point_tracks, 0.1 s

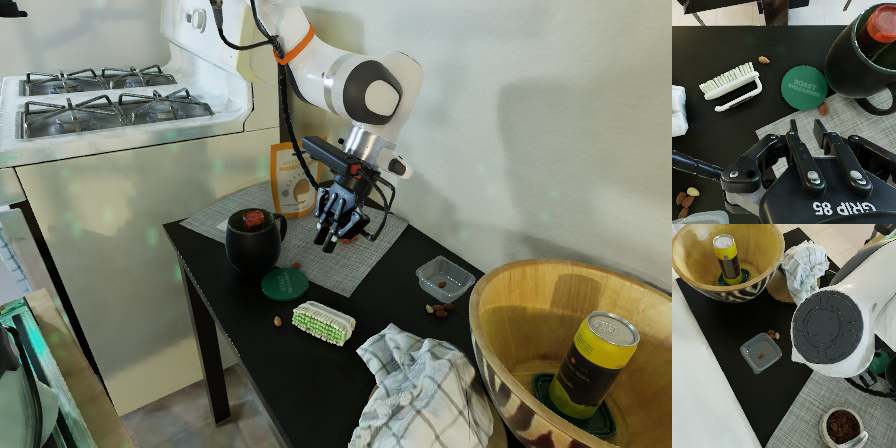R -21 35 735, -42 88 23, -55 -45 71, 29. Camera 502, 5 -84 -54
0: (351.8, 185.0, 0.707)
1: (331.6, 249.1, 0.718)
2: (317.9, 236.6, 0.752)

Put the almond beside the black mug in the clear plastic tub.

0: (349.9, 186.8, 0.746)
1: (324.1, 245.7, 0.745)
2: (311.4, 233.8, 0.780)
